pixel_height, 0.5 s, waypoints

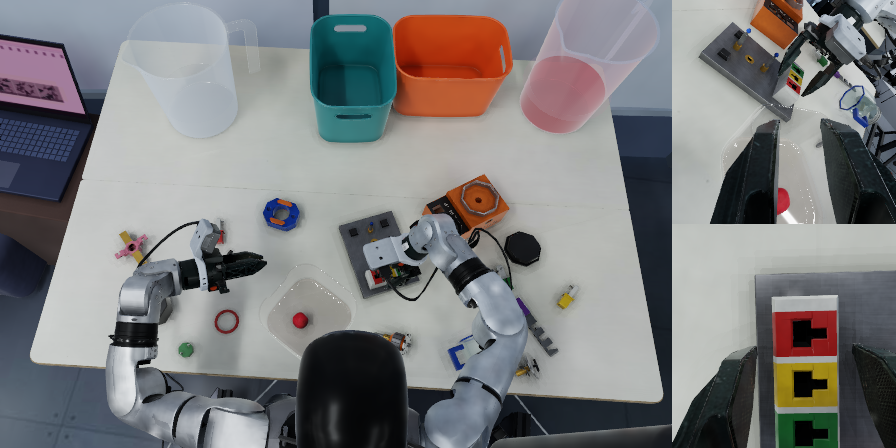R 107 946 320, -43 89 -15, -31 1 95, 49. L -122 835 302, 92 26 30, 40 -63 -67, 20. Camera 990, 1 91 41, 100 -1 0

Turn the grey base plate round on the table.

R384274036502500498467 L258261155500500500501
